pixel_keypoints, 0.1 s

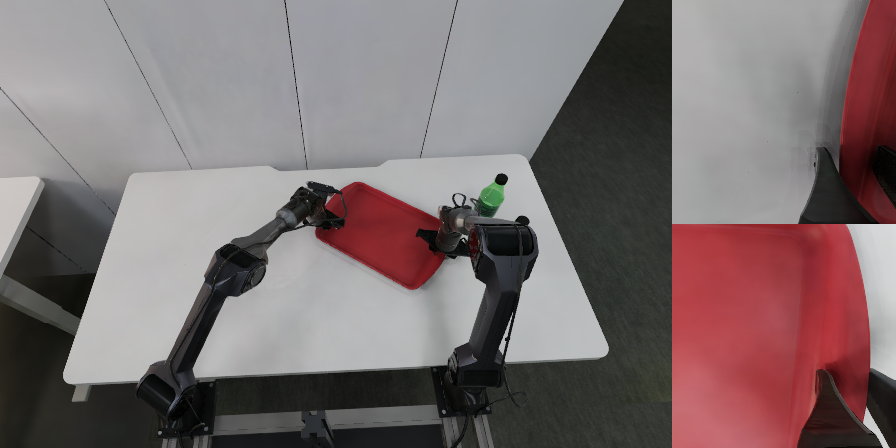R 307 83 1081, 10 43 90, 89 37 -28, 25. L -46 -4 1158, 11 23 97, 96 24 -16, 34. Camera 987, -2 -55 -84

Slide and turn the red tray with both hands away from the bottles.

R613517499600538497612546499 L479482500492499501479495500
